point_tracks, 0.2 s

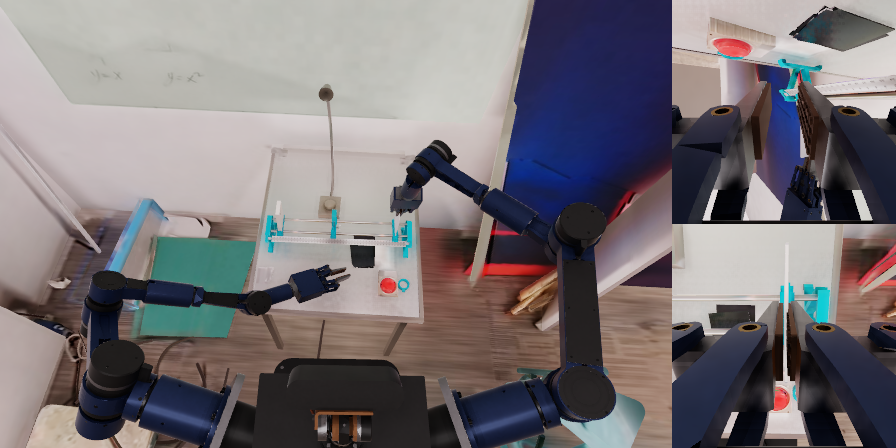R 202 -39 1318, 0 26 97, 100 4 -1, 2. L 25 162 1327, 82 -19 54, -46 -77 44, 18. Camera 1334, 1 -50 -87
0: (404.8, 200.4, 1.202)
1: (395.5, 211.9, 1.318)
2: (402.2, 212.1, 1.318)
10: (311.9, 283.8, 1.263)
11: (340.8, 269.1, 1.335)
12: (346.4, 278.8, 1.319)

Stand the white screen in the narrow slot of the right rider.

0: (404.8, 201.0, 1.203)
1: (395.6, 212.2, 1.320)
2: (402.0, 212.4, 1.319)
10: (311.9, 283.9, 1.263)
11: (340.7, 269.0, 1.336)
12: (346.5, 279.1, 1.318)
